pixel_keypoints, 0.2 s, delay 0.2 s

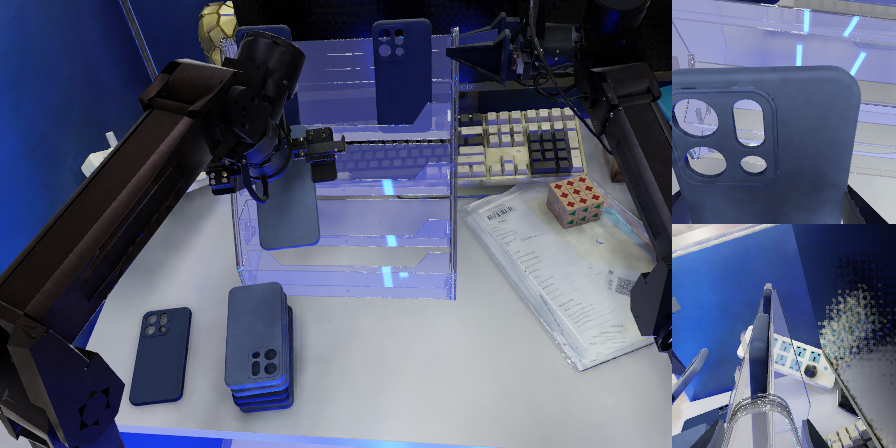R 151 -221 796, -99 -6 15, 16 -52 84, 41. L -64 -59 762, 13 16 98, 99 -12 -11, 71. Camera 766, -12 -66 -74

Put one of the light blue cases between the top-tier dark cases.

R718240500619246508619231492 L449311494501308493438318495
